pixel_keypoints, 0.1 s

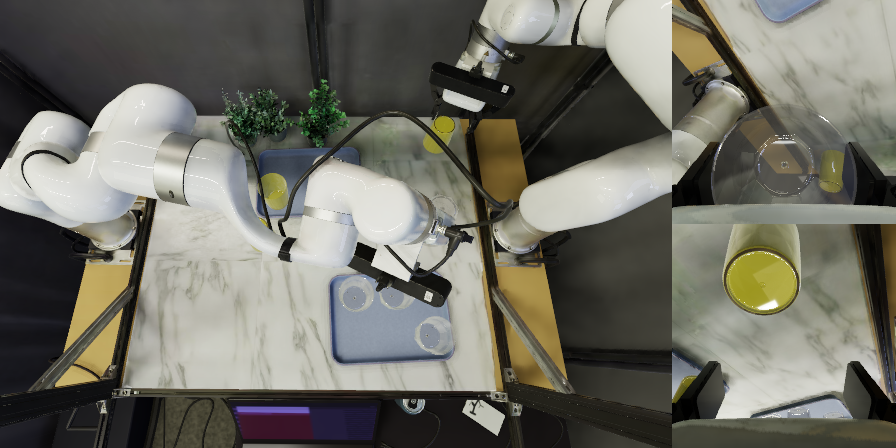R 295 -253 855, -16 67 73, 89 41 -18, 88. L 182 2 641, 44 6 90, -83 -34 43, 81. Camera 872, 0 -33 -94

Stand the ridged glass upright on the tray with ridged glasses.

R637264492594318501637343506 L581495500578493488612511512
